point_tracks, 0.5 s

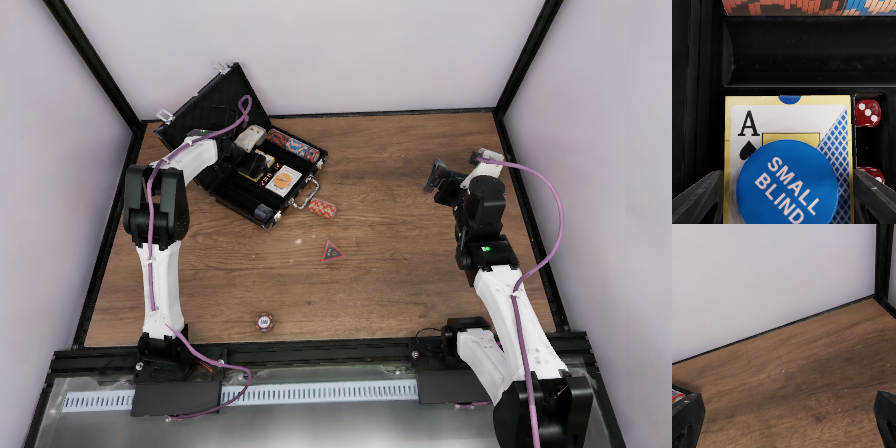R 255 -116 821, 3 -72 69, 96 23 19, 89. L -233 -172 1110, 30 5 95, 85 45 -28, 65. Camera 923, -1 -49 -87
0: (468.5, 208.5, 0.737)
1: (433.4, 162.5, 0.810)
2: (479.6, 175.6, 0.831)
10: (231.2, 154.5, 0.996)
11: (266.3, 169.7, 1.098)
12: (242.9, 157.6, 1.122)

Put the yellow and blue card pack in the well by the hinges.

10: (231.7, 155.4, 0.999)
11: (264.5, 169.7, 1.103)
12: (245.0, 159.6, 1.124)
